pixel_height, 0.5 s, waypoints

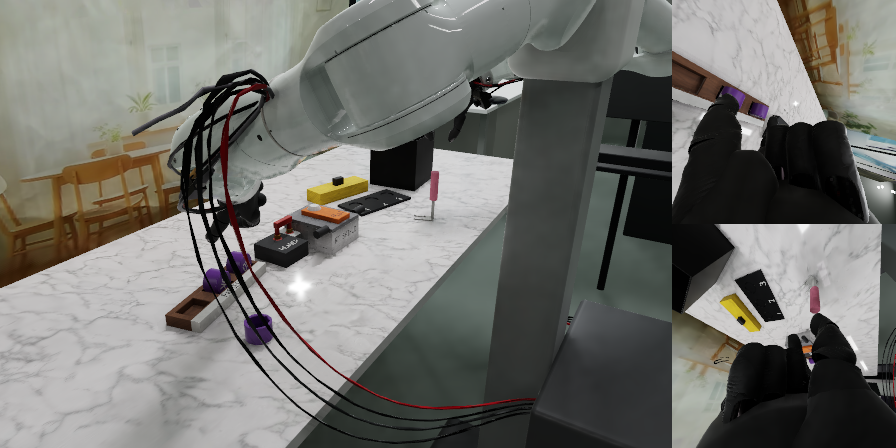R 245 301 1231, -10 92 -38, 98 3 -18, 32, tips 1 -116 201, 1 -160 200, -9 -122 125, 3 -126 100, 12 -121 79. L -203 349 828, -58 77 25, 38 -1 92, 56, tips -36 105 222, -29 171 204, -22 125 120, -8 126 111, 4 126 102. Camera 496, 0 39 92, 100 1 0

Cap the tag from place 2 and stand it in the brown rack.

R441138195499500500502t501499499i501501499 L221220156499500500504t500499500i500500500
